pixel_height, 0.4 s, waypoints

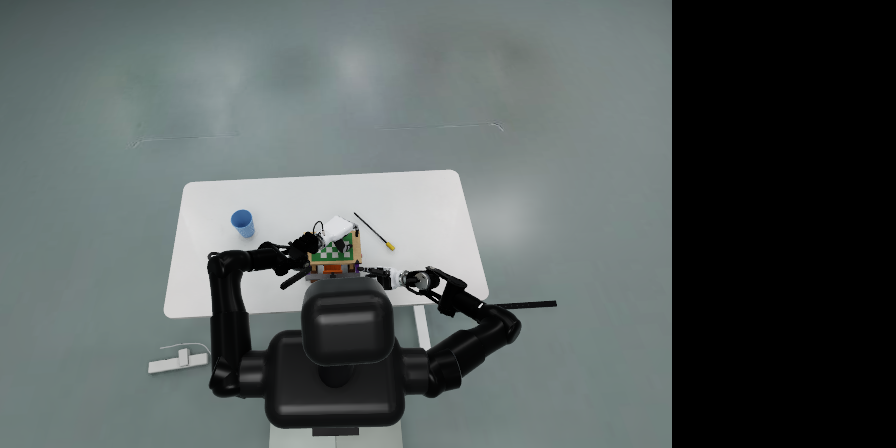R 73 1188 452, -87 -12 48, -1 98 22, 18, tips -45 124 183, -48 165 202, -49 123 148, -68 130 138, -88 137 128. L 59 1150 542, 66 73 -14, 47 -26 84, 31, tips 36 110 189, 39 177 200, 43 125 148, 65 130 140, 85 134 133. Camera 1309, 0 88 47, 100 0 0

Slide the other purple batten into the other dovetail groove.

R358269122500500500523t500500500i500500500 L353243151498501502499t500500500i500501500
